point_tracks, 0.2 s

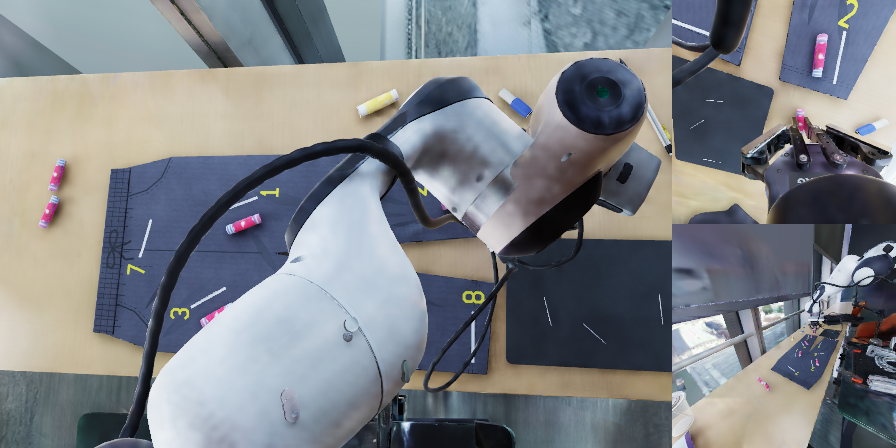R 267 -42 821, 18 17 97, -26 -94 22, 13. Camera 850, -17 -17 -97
0: (555.4, 168.1, 0.704)
1: (544.9, 203.8, 0.817)
2: (536.4, 180.2, 0.824)

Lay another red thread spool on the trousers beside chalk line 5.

0: (558.4, 163.3, 0.682)
1: (545.5, 196.3, 0.795)
2: (540.1, 181.5, 0.800)
